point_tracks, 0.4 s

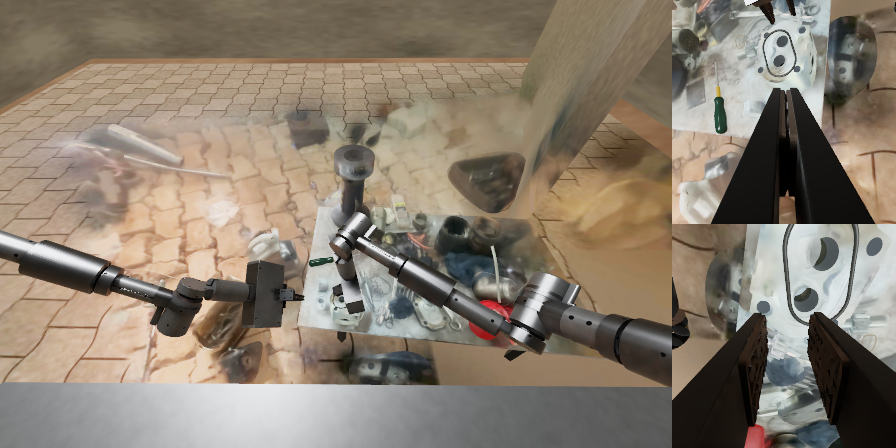R 58 225 832, 16 59 79, -16 -78 61, 22. L -104 202 745, 56 28 78, 2 94 -35, 0. Base. Camera 920, 0 -67 -74
0: (350.1, 281.3, 0.737)
1: (356.3, 304.4, 0.820)
2: (353.5, 291.5, 0.845)
10: (264.1, 294.7, 0.652)
11: (297.8, 301.8, 0.742)
12: (298.0, 294.3, 0.749)
base: (0.000, 0.000, 0.000)

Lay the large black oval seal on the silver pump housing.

0: (352.7, 279.5, 0.721)
1: (358.7, 303.3, 0.804)
2: (355.8, 290.1, 0.829)
10: (264.2, 294.6, 0.652)
11: (297.8, 301.8, 0.742)
12: (298.0, 294.2, 0.749)
